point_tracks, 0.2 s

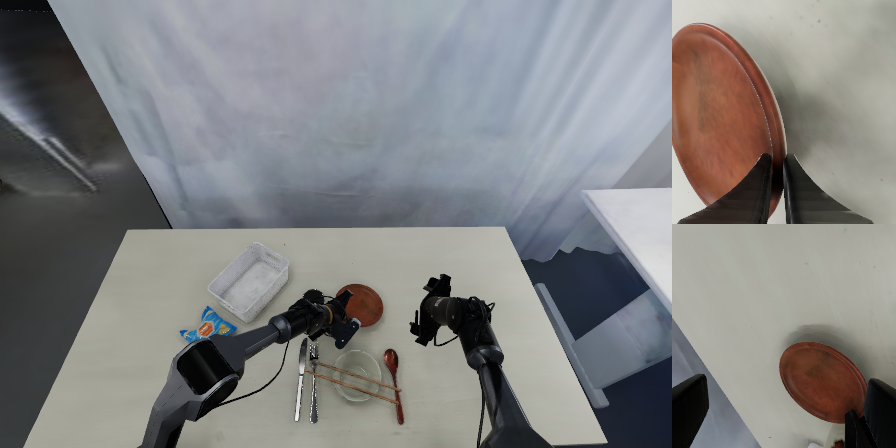R 212 205 830, -13 18 98, -41 89 -21, 86. L 14 264 965, 39 27 88, -62 78 4, 5. Camera 955, 3 -66 -75
0: (443.9, 311.1, 0.713)
1: (430.1, 287.5, 0.842)
2: (414.7, 328.0, 0.819)
10: (323.4, 315.3, 0.859)
11: (338.3, 319.9, 0.966)
12: (343.7, 313.1, 0.965)

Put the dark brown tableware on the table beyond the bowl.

0: (443.9, 311.1, 0.713)
1: (430.0, 287.5, 0.841)
2: (414.7, 327.9, 0.819)
10: (323.1, 319.1, 0.877)
11: (338.5, 322.4, 0.983)
12: (342.7, 317.1, 0.983)
